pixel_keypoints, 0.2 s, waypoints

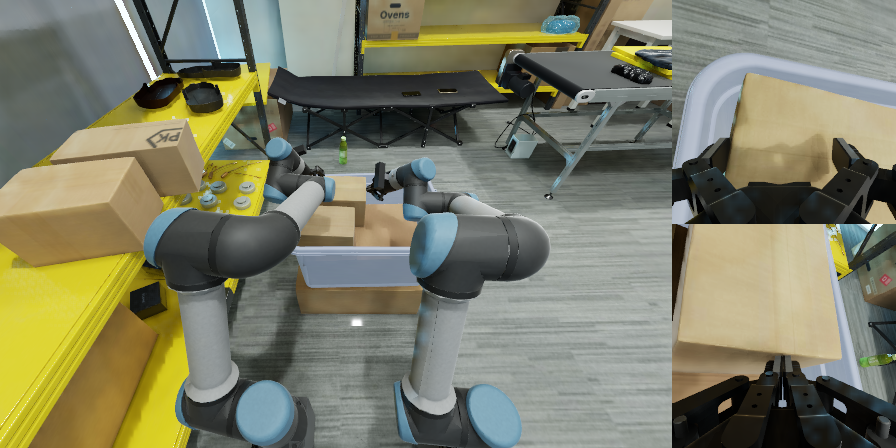R 139 -142 1098, -48 10 87, 9 -98 16, 1. L -102 -166 1112, 28 23 93, 94 -27 -21, 85. Camera 1240, -2 -69 -72

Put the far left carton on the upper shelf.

R552433490532446491532443489 L464415488489429488466440490
